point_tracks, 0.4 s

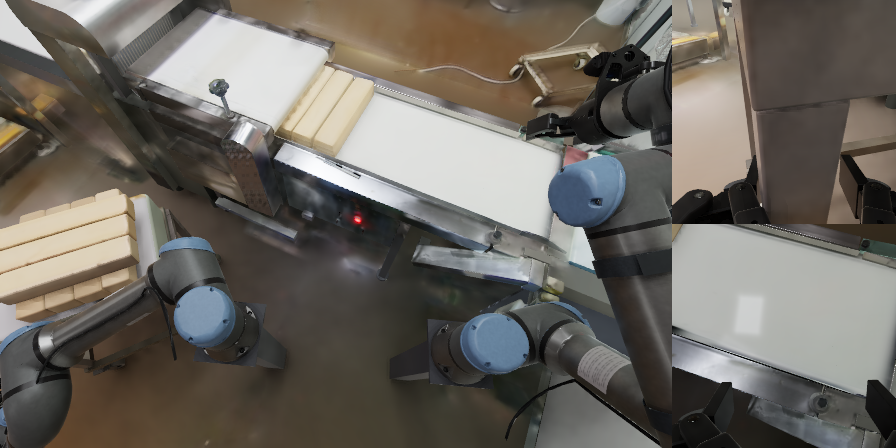R 431 -172 652, 3 -4 100, 99 10 -2, 88. L -1074 455 1187, -20 -66 73, 98 -17 11, 54. Camera 920, 2 -46 -89
0: (597.1, 121.9, 0.532)
1: (523.7, 135.7, 0.653)
2: (577.7, 140.7, 0.651)
10: (25.3, 381.8, 1.099)
11: (52.6, 346.5, 1.191)
12: (30.9, 350.8, 1.183)

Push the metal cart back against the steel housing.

0: (597.1, 121.9, 0.532)
1: (523.7, 135.7, 0.653)
2: (577.8, 140.7, 0.651)
10: (31.0, 382.0, 1.104)
11: (59.0, 346.8, 1.194)
12: (37.9, 350.0, 1.188)
